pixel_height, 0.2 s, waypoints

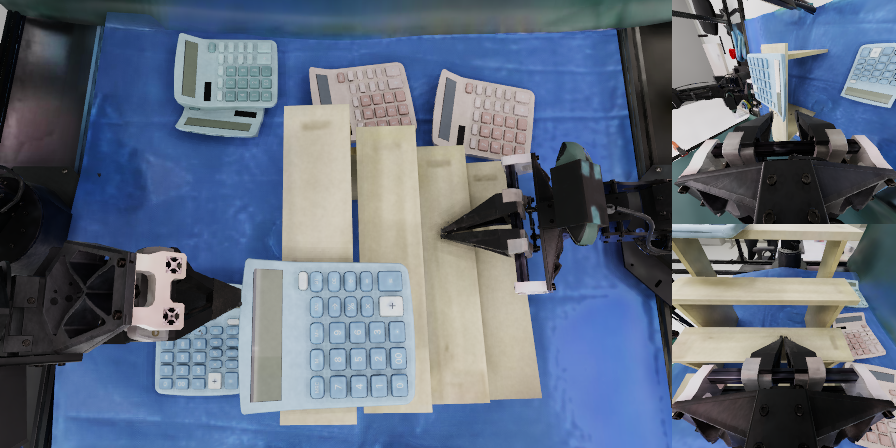R 122 551 124, -92 40 -1, -2 -1 100, 0. L -116 379 31, 67 74 3, -74 67 -1, 36. Camera 680, -3 97 24, 100 4 0

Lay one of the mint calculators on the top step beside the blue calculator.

R458235124500500498500 L202253292505495494499
